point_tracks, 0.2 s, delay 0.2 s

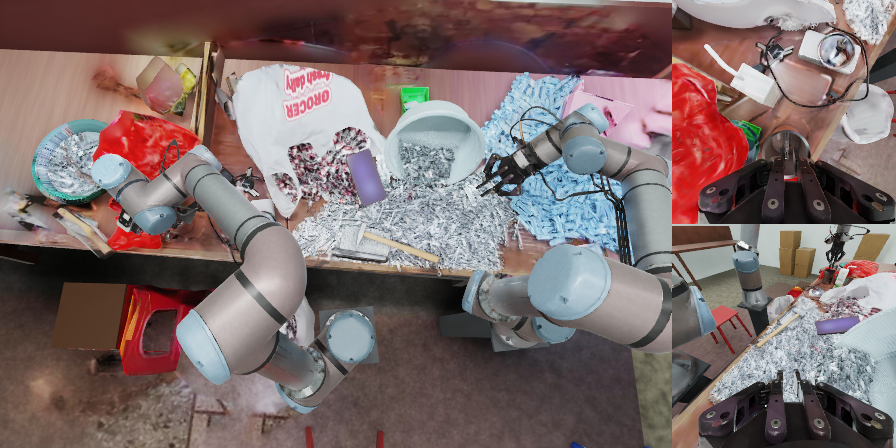R 412 -97 1110, -58 48 66, -44 -87 24, 20. L -479 -31 1141, 0 27 96, 42 87 -25, 14. Camera 1208, 0 -27 -96
0: (521.2, 164.8, 1.031)
1: (487.0, 195.6, 1.105)
2: (479.4, 183.5, 1.115)
10: (150.9, 199.5, 1.026)
11: (171.7, 218.4, 1.137)
12: (167.9, 208.1, 1.145)

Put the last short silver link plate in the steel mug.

0: (521.3, 164.7, 1.030)
1: (487.0, 195.5, 1.105)
2: (479.5, 183.5, 1.115)
10: (173.8, 197.0, 0.936)
11: (192.0, 218.3, 1.047)
12: (191.2, 206.1, 1.056)
